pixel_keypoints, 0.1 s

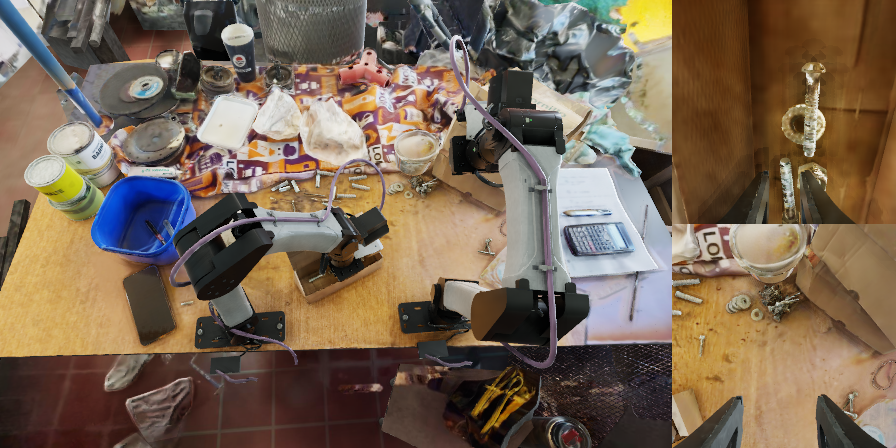R 254 -126 736, -3 -1 100, 100 -7 2, 37. L 12 98 905, 1 33 95, 49 82 -29, 16. Camera 874, 0 -45 -89

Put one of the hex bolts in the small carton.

R652389500610407500641405500 L508534466514560472507546470
